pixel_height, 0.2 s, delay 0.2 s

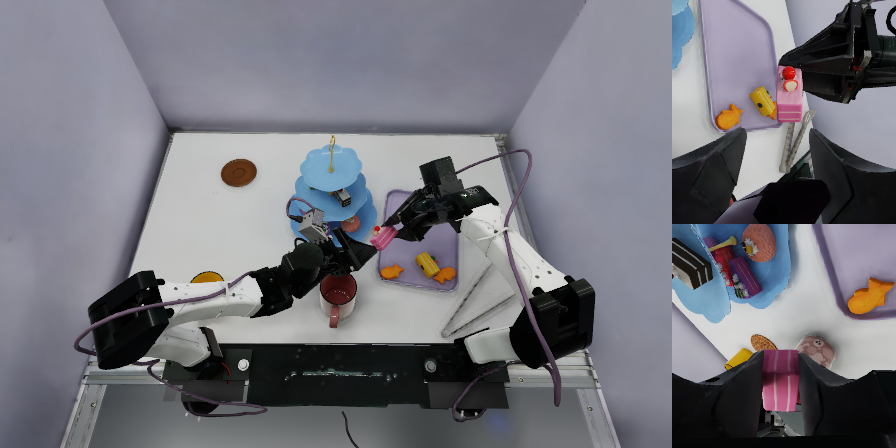R 147 762 449, -38 85 37, 64 53 -56, 29. L 74 751 384, 67 21 71, 52 -82 -24, 60. Camera 933, 2 86 52, 100 -2 0

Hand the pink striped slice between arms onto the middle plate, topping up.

R391229171500500500471 L364249191500501497499
